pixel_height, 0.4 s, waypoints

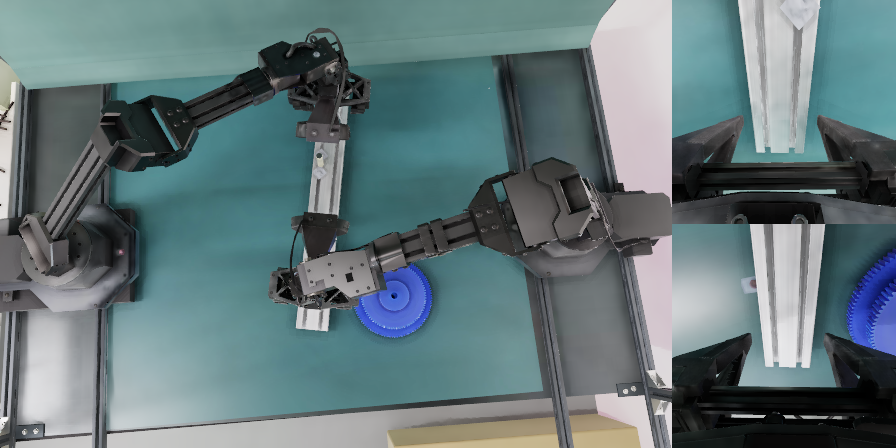R -47 926 68, -3 100 -3, 100 3 -8, 73. L -17 938 438, 3 100 2, -100 2 7, 74. Camera 989, -1 98 21, 100 1 0

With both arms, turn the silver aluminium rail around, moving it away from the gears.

R316292059501503499501 L332112054499504500501
